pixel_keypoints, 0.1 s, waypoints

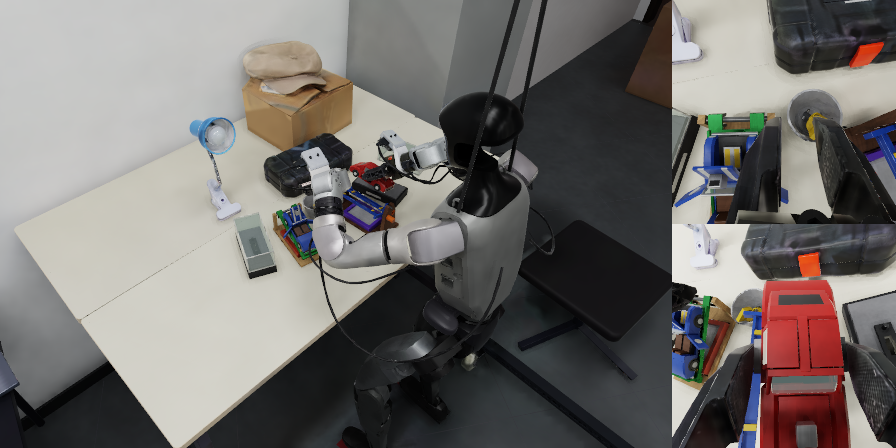R 94 -131 1303, -72 17 67, 61 -31 73, 58. L -64 -89 1275, -36 1 93, 88 -34 34, 21. Camera 961, 0 -71 -71

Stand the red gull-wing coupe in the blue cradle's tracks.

R569421503527442513535439490 L491442500481444499469450501
